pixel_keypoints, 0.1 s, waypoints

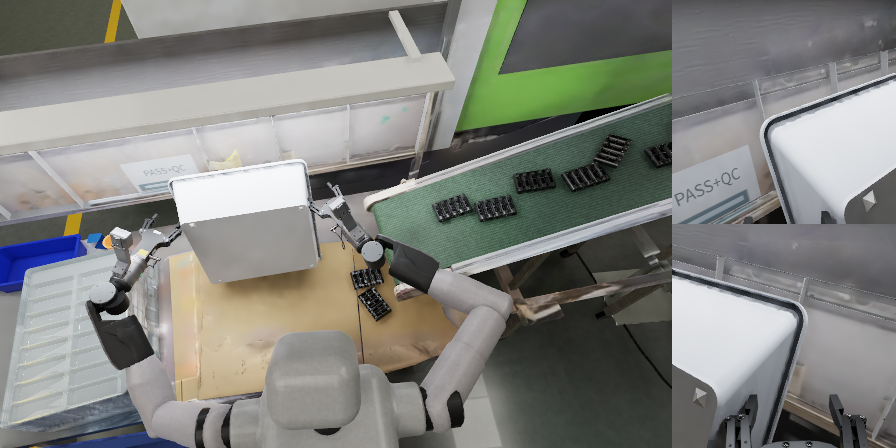R -46 -90 1180, -59 -68 43, 79 -60 12, 68. L -498 -5 1140, 29 -74 61, 94 34 -4, 67. Camera 1334, -1 -54 -84

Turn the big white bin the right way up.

R505503490469479491493450495 L311549492350510493321493495
